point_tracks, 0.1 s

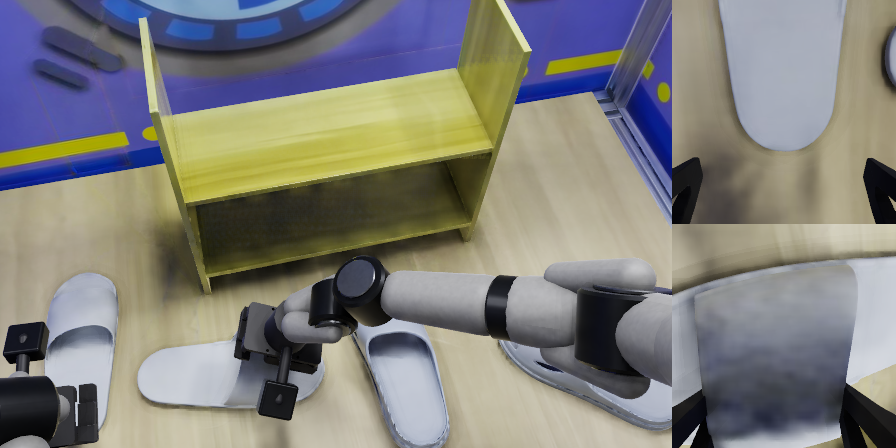R -97 183 957, -37 49 79, -93 -26 -27, 62. L -349 245 869, -3 27 96, 99 -12 7, 89. Camera 941, 0 -55 -84
0: (293.0, 324.1, 0.862)
1: (293.5, 363.1, 0.968)
2: (236.4, 350.6, 0.946)
10: (16.9, 420.1, 0.753)
11: (100.3, 414.1, 0.873)
12: (11.2, 426.0, 0.865)

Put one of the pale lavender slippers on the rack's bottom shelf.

0: (292.8, 323.9, 0.862)
1: (279.6, 360.0, 0.963)
2: (250.8, 353.8, 0.952)
10: (16.9, 420.1, 0.753)
11: (100.6, 414.1, 0.873)
12: (10.9, 426.2, 0.865)
